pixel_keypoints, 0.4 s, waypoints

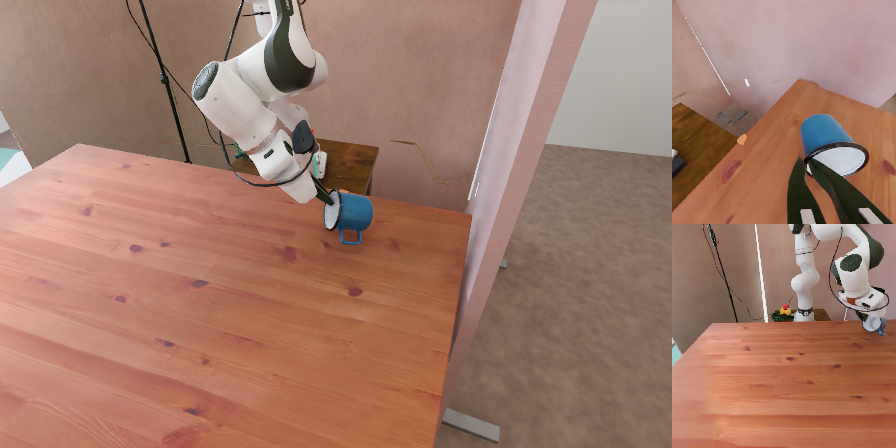R -15 -52 838, 57 54 62, 25 60 -76, 9. Camera 567, 0 -78 -63

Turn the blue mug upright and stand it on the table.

R458371485471441487472448495
